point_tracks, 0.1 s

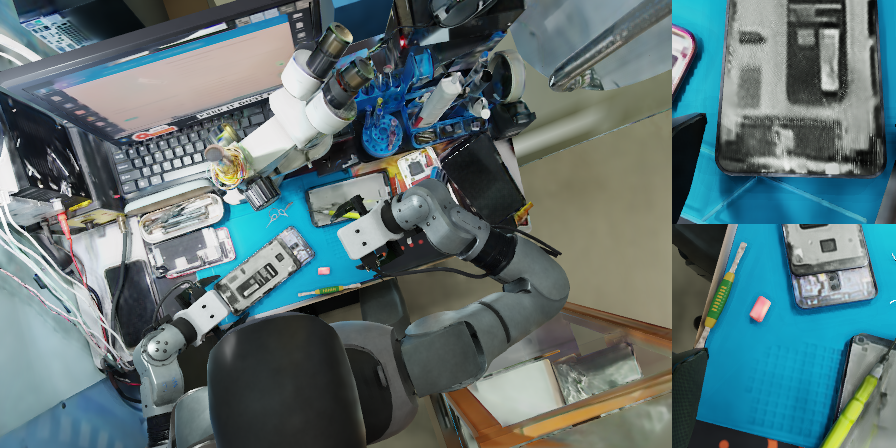R 21 29 734, -60 35 72, -47 -88 4, 82. L -196 137 820, 50 -37 78, 62 79 -3, 82. Camera 851, 2 -4 -100
0: (399.7, 215.1, 0.648)
1: (363.1, 268.7, 0.732)
2: (334.3, 214.4, 0.736)
10: (180.0, 334.2, 0.726)
11: (247.1, 319.6, 0.818)
12: (213.6, 276.2, 0.821)

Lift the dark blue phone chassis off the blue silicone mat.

0: (399.7, 215.0, 0.647)
1: (363.0, 268.6, 0.732)
2: (334.3, 214.3, 0.735)
10: (182.4, 332.6, 0.738)
11: (248.4, 318.5, 0.830)
12: (215.4, 275.6, 0.833)
